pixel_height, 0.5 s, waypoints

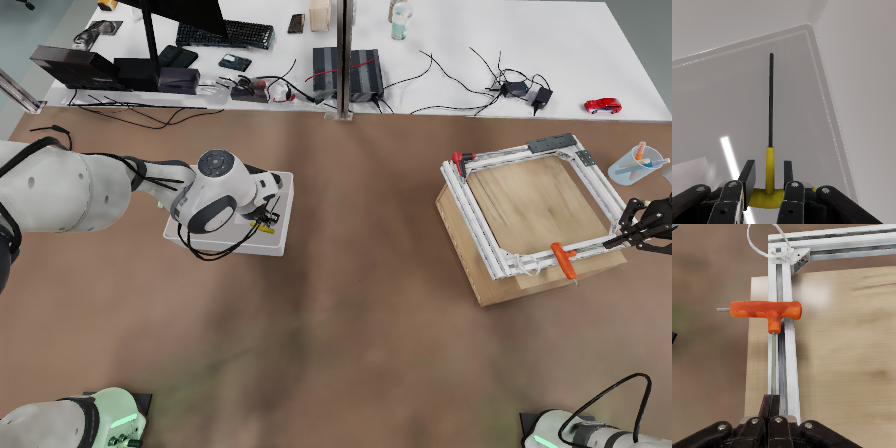R 573 602 243, -50 85 -15, -21 5 98, 4. L -219 847 413, 6 99 11, 94 -1 -35, 27. Camera 864, 0 90 43, 100 0 0

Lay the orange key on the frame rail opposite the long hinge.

R608239256501502503497 L266220015500500497499
